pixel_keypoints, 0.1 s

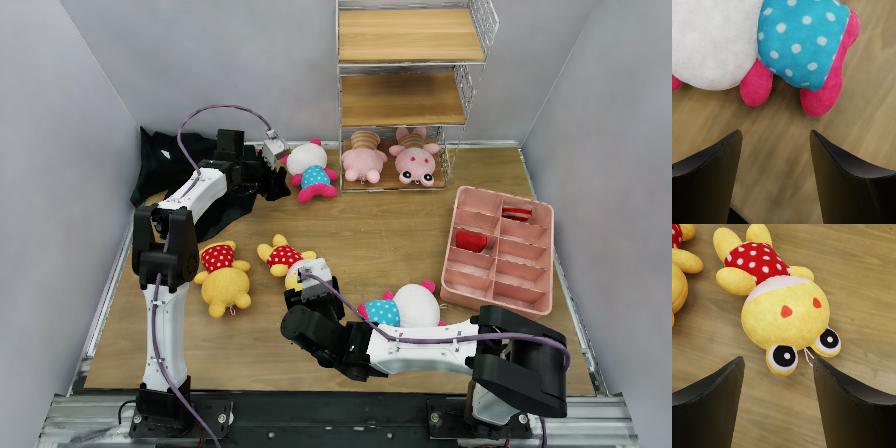R -54 153 840, -29 -51 81, 95 -27 16, 54. L -145 -109 1076, 72 -7 69, 52 71 -48, 54. Camera 907, -2 -54 -84

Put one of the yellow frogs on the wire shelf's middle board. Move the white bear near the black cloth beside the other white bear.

R493679500458627500494608502 L408426497455433493439405495
